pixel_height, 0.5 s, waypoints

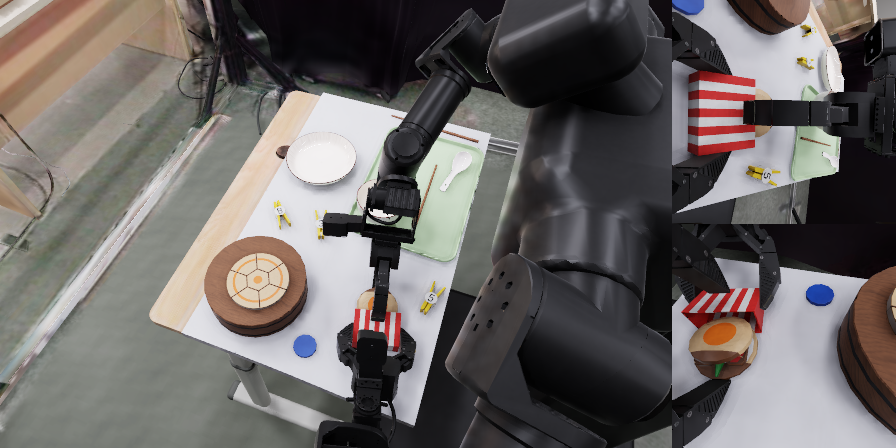R 83 896 411, -7 87 -49, 10 50 86, 108. L 80 896 370, 9 56 83, 99 0 -11, 92. Camera 909, 0 82 58, 100 0 0

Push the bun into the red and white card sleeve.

R376328013500500500500 L376329013500500500494
